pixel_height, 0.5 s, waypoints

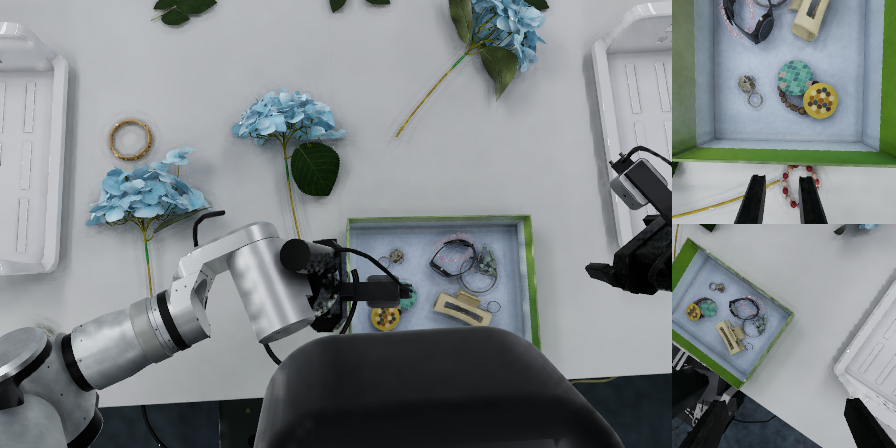R 346 790 116, -25 95 21, 78 7 62, 87. L 3 958 86, 33 94 6, 1 6 -100, 24. Camera 1055, 0 98 18, 100 0 0

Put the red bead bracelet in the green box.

R627248266500500500501 L292314066493505499499
